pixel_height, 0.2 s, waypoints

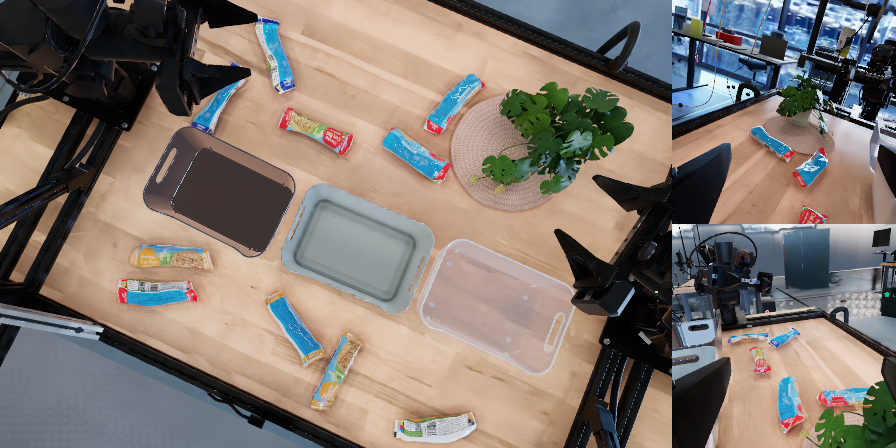R 296 508 70, -78 2 62, 62 6 78, 80. L -111 513 277, 100 3 -5, -4 -24 -97, 80. Camera 697, 0 99 10, 100 0 0

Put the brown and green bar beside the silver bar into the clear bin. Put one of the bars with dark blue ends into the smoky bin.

R547237178506479478500 L248042175516517517500
